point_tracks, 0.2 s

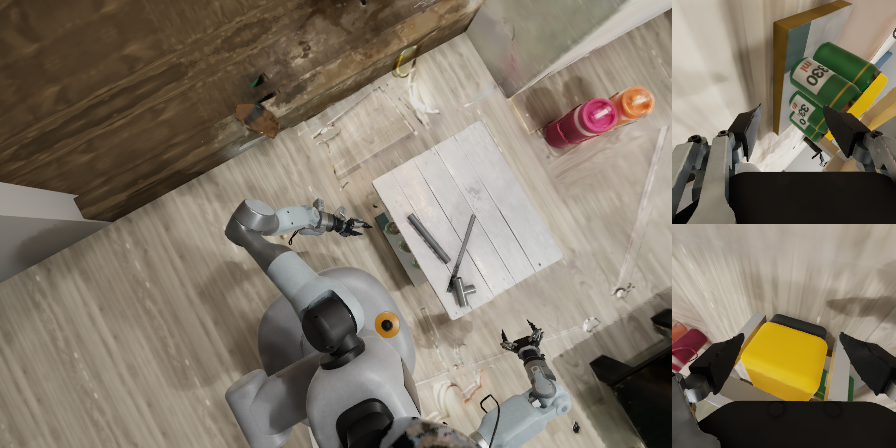R 682 382 1280, 8 -50 86, -80 49 35, 92. L 123 28 1395, 80 18 57, 58 -44 -69, 63. Camera 1501, 0 -5 -100
0: (527.4, 349.8, 1.177)
1: (529.0, 318.3, 1.261)
2: (500.1, 329.5, 1.300)
10: (342.8, 225.6, 1.328)
11: (372.2, 226.3, 1.367)
12: (359.3, 234.8, 1.424)

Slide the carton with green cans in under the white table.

0: (527.5, 349.8, 1.176)
1: (529.1, 318.3, 1.261)
2: (500.1, 329.5, 1.300)
10: (336.9, 222.8, 1.298)
11: (369.5, 222.2, 1.327)
12: (352.1, 233.9, 1.405)
